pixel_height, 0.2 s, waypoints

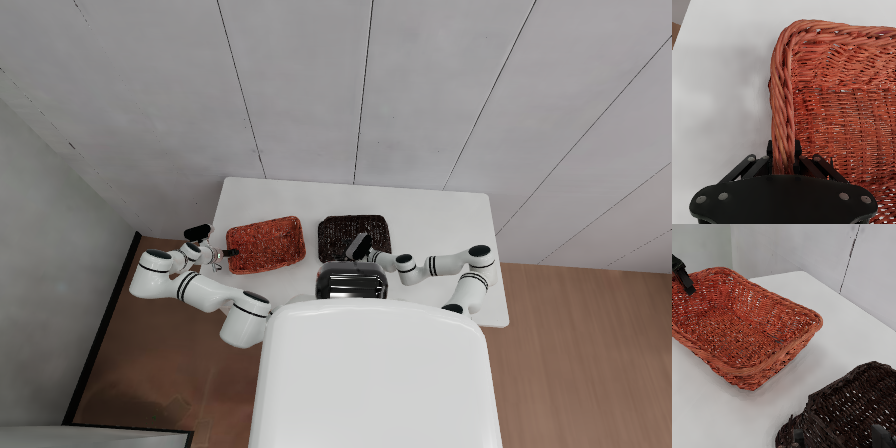R 37 1204 561, -59 64 49, 55 -13 83, 59. L -380 1263 562, 13 90 42, 95 -23 19, 12. Camera 1333, 1 87 48, 100 -2 0

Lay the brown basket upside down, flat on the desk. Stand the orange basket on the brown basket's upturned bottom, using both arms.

R323244139462537516499 L232255070500500500488
